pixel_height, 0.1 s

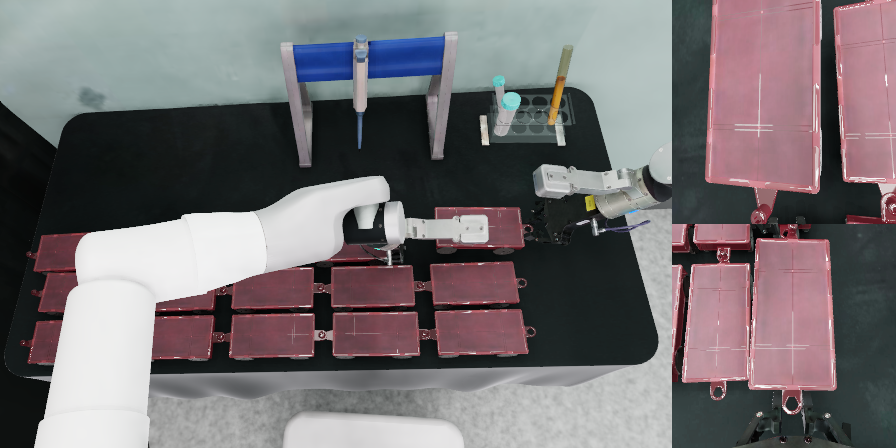R 288 797 327, -57 82 3, 4 -1 100, 18. L 61 847 330, 22 94 27, 1 28 -96, 18. Camera 886, -6 92 40, 100 7 0

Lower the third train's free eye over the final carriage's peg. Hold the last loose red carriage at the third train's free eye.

R516232063500495500482 L400241038500500500482
